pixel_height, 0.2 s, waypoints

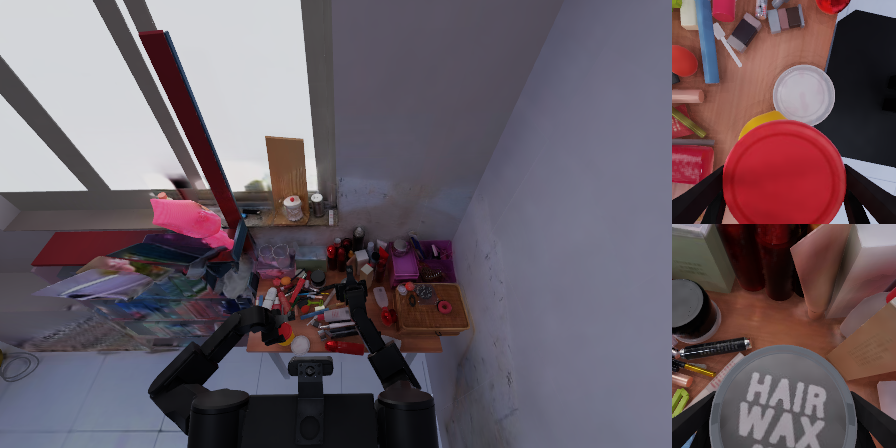R 31 1115 595, -10 73 68, 99 -1 15, 78. L -229 1109 406, 35 93 8, 22 0 -98, 69. Camera 1241, -2 77 64, 100 2 0

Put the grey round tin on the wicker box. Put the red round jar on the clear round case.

R363291136503515501489 L293337110500515498490
